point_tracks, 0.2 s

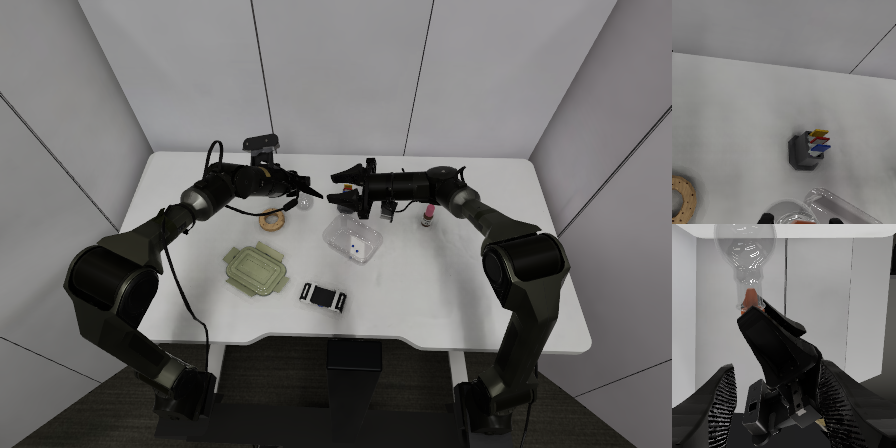R -2 -75 840, -95 0 31, -16 85 -50, 43. L -93 -92 891, 40 -7 91, 91 0 -40, 25. Camera 910, 0 -56 -83
0: (391.5, 187.3, 0.803)
1: (337.7, 177.0, 0.856)
2: (332.7, 201.0, 0.824)
10: (264.1, 181.5, 0.781)
11: (303.2, 182.8, 0.882)
12: (285.9, 183.6, 0.900)

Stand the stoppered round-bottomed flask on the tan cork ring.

0: (392.6, 188.3, 0.801)
1: (338.5, 178.4, 0.854)
2: (333.7, 202.6, 0.822)
10: (259.0, 181.7, 0.812)
11: (290.9, 184.6, 0.920)
12: (278.1, 183.7, 0.930)
